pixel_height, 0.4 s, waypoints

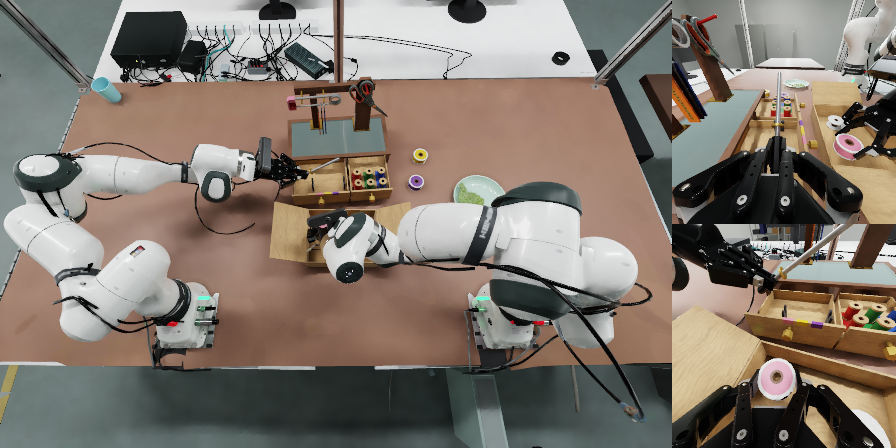R -56 964 381, -23 71 66, 95 2 31, 58. L -127 898 542, 90 43 7, 7 0 -100, 17. Camera 1027, -1 93 37, 100 1 0

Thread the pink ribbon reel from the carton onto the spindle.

R332223109482533494460 L303175128500500500483
